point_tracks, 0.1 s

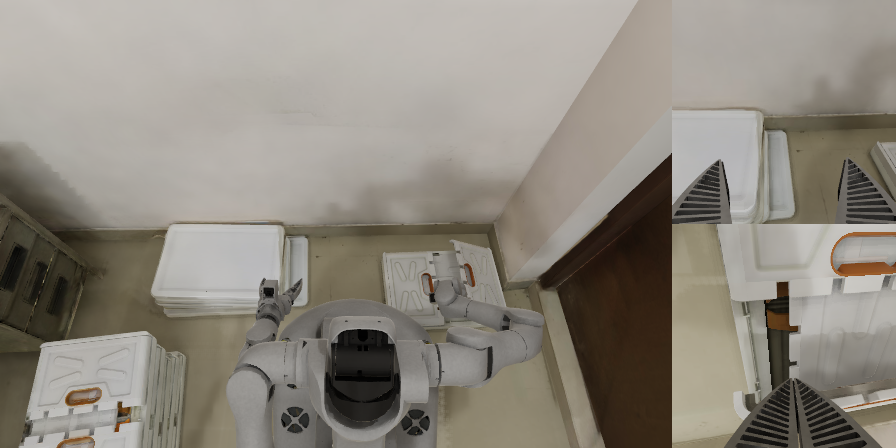R 521 318 1615, 44 29 85, -6 -93 35, 0. L -185 200 1371, 6 -36 93, 100 1 -6, 119. Camera 1725, -2 -51 -86
0: (458.1, 297.7, 1.513)
1: (463.8, 304.2, 1.612)
2: (463.0, 299.3, 1.619)
10: (275.8, 300.3, 1.260)
11: (302.6, 281.9, 1.367)
12: (263.0, 281.2, 1.376)

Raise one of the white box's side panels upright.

0: (461.2, 297.4, 1.503)
1: (467.0, 303.9, 1.601)
2: (466.1, 298.9, 1.608)
